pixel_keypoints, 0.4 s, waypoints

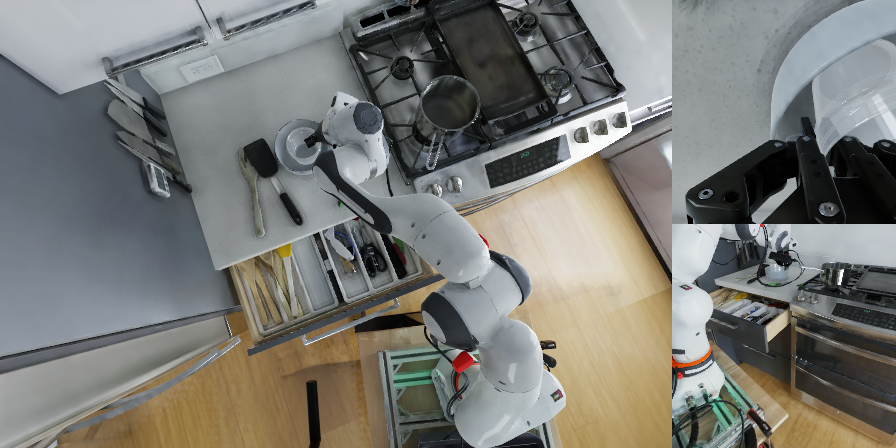R -60 -271 1019, -36 -16 92, -82 53 -22, 11. Camera 1017, -1 -18 -98

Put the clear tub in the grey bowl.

R493364507482367504477371507
